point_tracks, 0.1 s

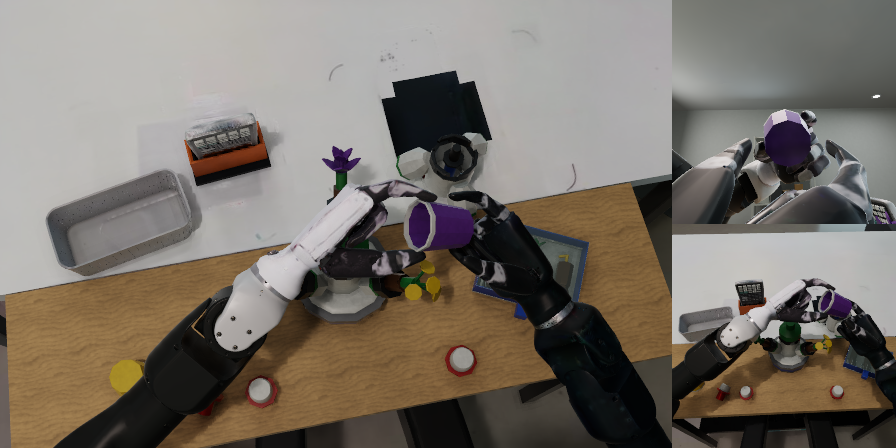R 134 8 792, -75 -17 -64, -11 -92 38, 64, tips 1 82 171, 0 160 180, -12 94 122, -29 102 125, -46 105 121. L 86 5 766, 98 18 2, 18 -97 -19, 50, tips -3 98 159, -3 169 162, 11 110 106, 31 106 108, 49 108 108. Camera 1005, 0 -35 -94
0: (530.0, 249.1, 0.869)
1: (470.6, 269.1, 0.777)
2: (456.9, 195.7, 0.808)
3: (0.001, 0.082, 0.171)
4: (0.000, 0.160, 0.180)
5: (-0.012, 0.094, 0.122)
6: (-0.029, 0.102, 0.125)
7: (-0.046, 0.105, 0.121)
10: (304.9, 207.7, 0.763)
11: (427.9, 195.5, 0.759)
12: (414.1, 261.6, 0.772)
13: (-0.003, 0.098, 0.159)
14: (-0.003, 0.169, 0.162)
15: (0.011, 0.110, 0.106)
16: (0.031, 0.106, 0.108)
17: (0.049, 0.108, 0.108)

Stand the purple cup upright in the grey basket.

0: (524.6, 246.8, 0.861)
1: (463.7, 267.4, 0.769)
2: (450.3, 193.6, 0.799)
10: (304.9, 207.8, 0.763)
11: (423.1, 218.3, 0.764)
12: (418.8, 239.4, 0.768)
13: (-0.003, 0.097, 0.159)
14: (-0.003, 0.170, 0.162)
